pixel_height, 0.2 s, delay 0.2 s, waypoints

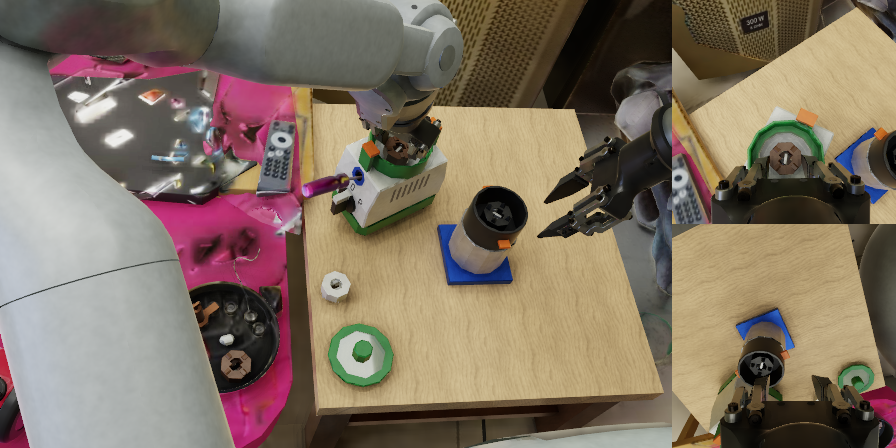R 336 673 438, -32 94 10, -29 0 -96, 47. L 182 738 565, 20 92 33, 86 0 -50, 35. Camera 869, 12 85 51, 99 -14 0

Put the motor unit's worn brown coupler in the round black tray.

R549216196500500500499 L396149129500465501465
